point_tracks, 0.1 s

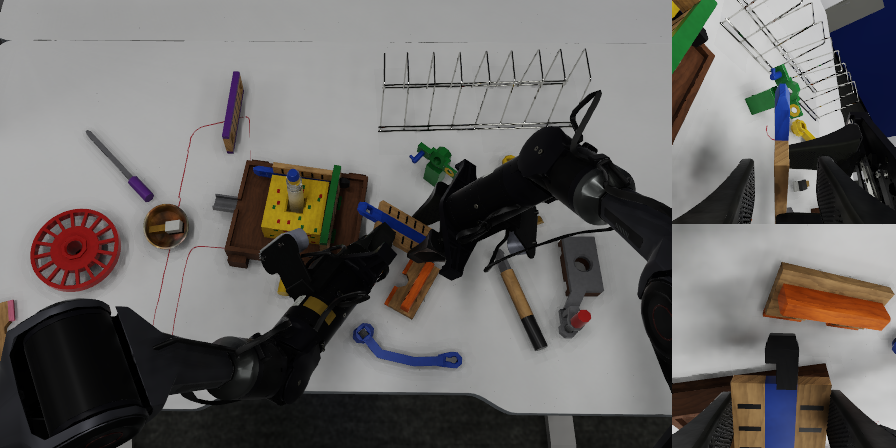R 113 17 841, -53 36 77, -22 82 -53, 49. L 49 20 805, 52 -59 62, 53 -35 -77, 33. Camera 853, -1 -42 -91
0: (487.6, 201.7, 0.748)
1: (426.1, 215.3, 0.859)
2: (418.2, 259.2, 0.822)
10: (324.3, 303.9, 0.730)
11: (387.2, 232.7, 0.784)
12: (363.0, 246.8, 0.825)

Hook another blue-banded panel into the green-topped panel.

0: (487.6, 201.6, 0.748)
1: (423.8, 228.2, 0.848)
2: (420.7, 245.5, 0.833)
10: (328.3, 301.1, 0.735)
11: (390.5, 230.9, 0.790)
12: (365.8, 245.4, 0.831)
